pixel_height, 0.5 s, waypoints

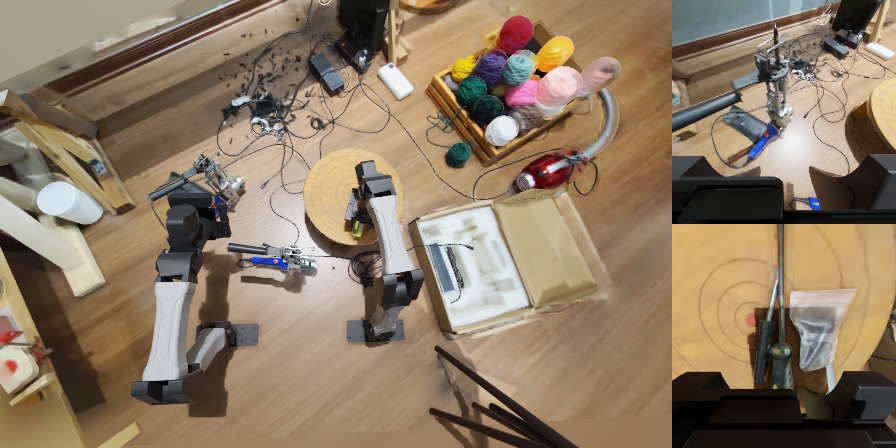R 145 915 231, 2 100 3, 97 -1 -25, 56. L -289 849 220, -2 67 74, 100 -1 3, 73. Camera 1079, 7 97 25, 100 -8 0

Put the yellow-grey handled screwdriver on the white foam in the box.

R359226159499500500498 L214222230
